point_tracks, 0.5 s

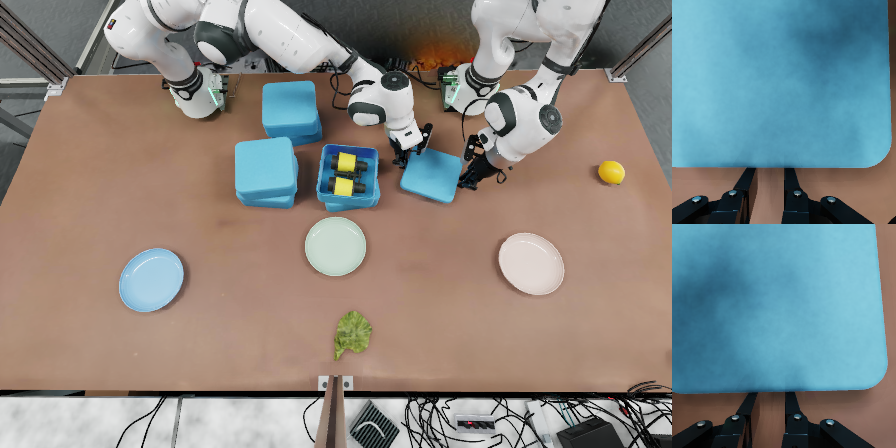R 242 -219 1028, 27 43 86, -37 87 -32, 24. L 440 -147 999, -18 26 95, 37 -88 31, 24. Camera 936, -1 -33 -94
0: (401.1, 140.2, 0.925)
1: (405.4, 158.0, 1.035)
2: (401.7, 167.9, 1.021)
10: (485.2, 166.4, 0.885)
11: (463.6, 176.7, 1.006)
12: (460.7, 187.2, 0.992)

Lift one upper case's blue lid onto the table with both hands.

0: (397.2, 143.0, 0.944)
1: (403.8, 160.2, 1.052)
2: (400.2, 170.0, 1.038)
10: (484.6, 171.6, 0.903)
11: (462.8, 180.7, 1.023)
12: (459.8, 191.0, 1.010)
